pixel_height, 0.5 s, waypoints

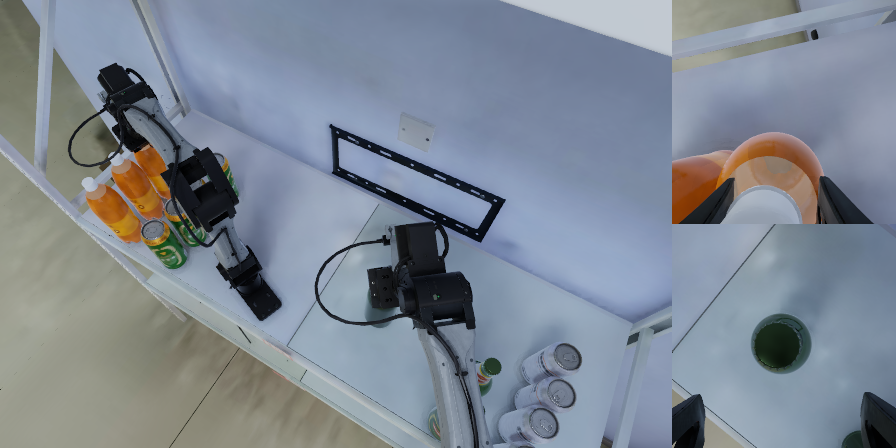R 114 735 297, -7 89 45, 99 0 15, 77. L -475 801 694, -38 85 35, 69 1 73, 39. Camera 1029, 0 87 49, 100 0 0

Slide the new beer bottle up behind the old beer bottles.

R393272268507500501499 L140139234502497498536
